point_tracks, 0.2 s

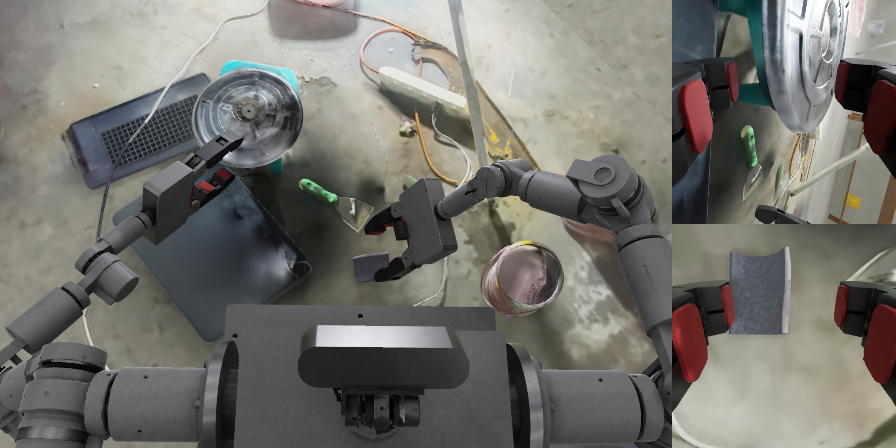R 110 75 1489, -43 35 84, -17 -94 30, 106. L -268 -167 1441, 49 -53 69, 32 -62 -71, 106. Camera 1489, 0 -30 -95
0: (402.3, 237.6, 1.389)
1: (383.0, 275.9, 1.470)
2: (373.5, 229.9, 1.508)
10: (198.6, 180.6, 1.358)
11: (234.5, 139.5, 1.396)
12: (225.2, 174.8, 1.486)

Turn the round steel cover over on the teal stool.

0: (401.8, 239.0, 1.399)
1: (382.9, 277.1, 1.480)
2: (373.4, 231.5, 1.518)
10: (197.9, 179.5, 1.359)
11: (235.4, 139.6, 1.397)
12: (225.2, 174.4, 1.487)
